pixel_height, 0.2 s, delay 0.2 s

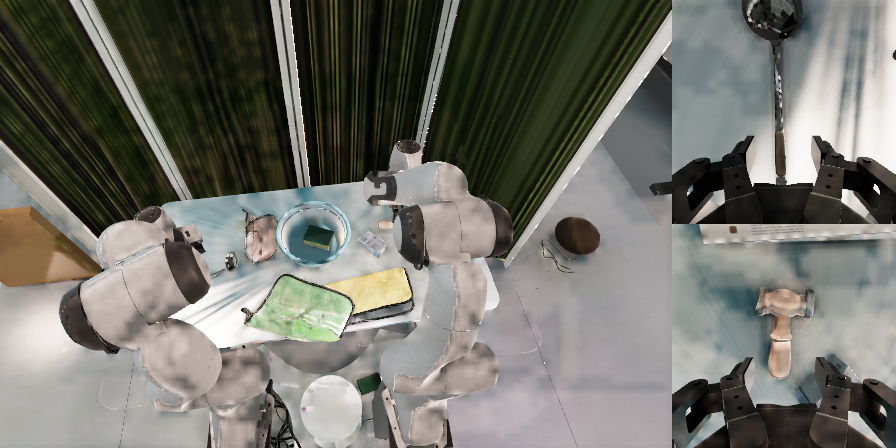R 200 1145 773, 0 100 -1, 9 -1 -100, 54. L -472 1143 540, 0 100 -1, 55 -1 -84, 50. Camera 1254, 0 85 53, 100 0 0

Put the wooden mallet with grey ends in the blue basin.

R394212102500500500499 L187274109500498500499
